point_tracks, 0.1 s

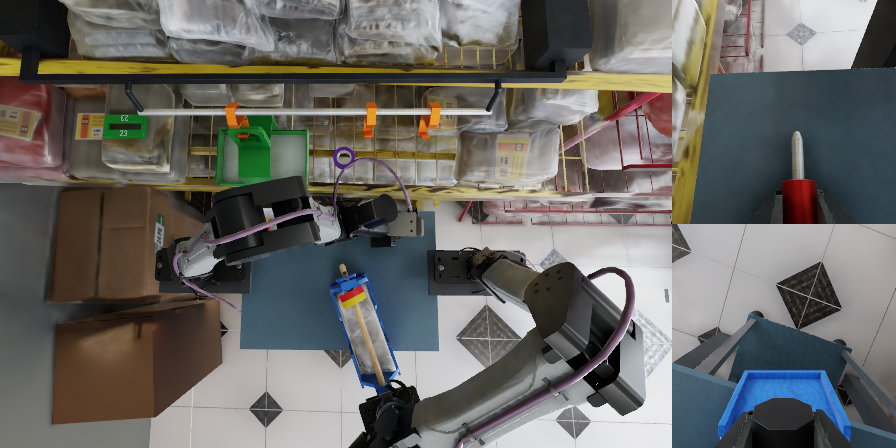R 104 348 632, 10 36 93, -95 33 -2, 22. L 171 11 824, 78 10 62, -2 99 -13, 13. Camera 775, -2 -13 -99
0: (394.7, 419.6, 0.521)
1: (401.2, 404.0, 0.633)
2: (380.3, 411.5, 0.632)
10: (370.6, 223.6, 0.750)
11: (405.3, 235.2, 0.822)
12: (405.2, 221.9, 0.826)

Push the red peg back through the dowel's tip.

0: (394.7, 419.6, 0.521)
1: (400.7, 404.2, 0.633)
2: (380.8, 411.3, 0.632)
10: (368.8, 222.9, 0.715)
11: (402.5, 233.5, 0.793)
12: (402.0, 225.3, 0.797)
